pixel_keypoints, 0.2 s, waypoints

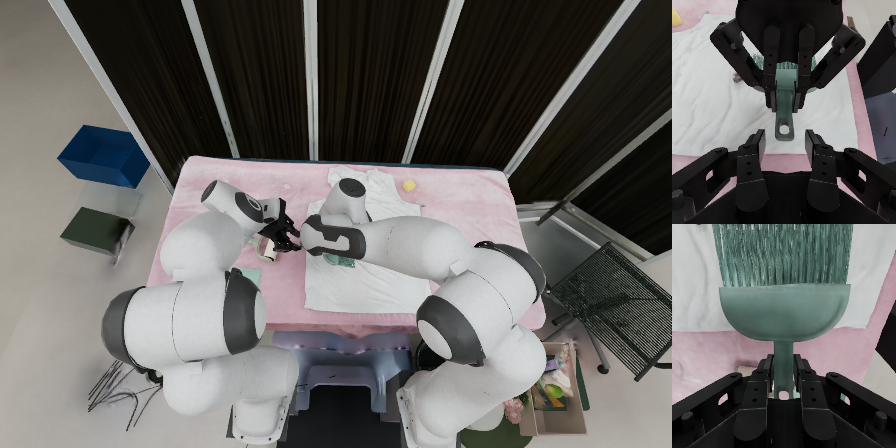R -63 65 1112, -32 48 82, -1 86 -50, 19. L -127 53 1092, 60 42 68, 1 85 -53, 40. Camera 1164, 2 -50 -86

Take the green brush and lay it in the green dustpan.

R492505500481527496481535504 L437505508464540508465516507
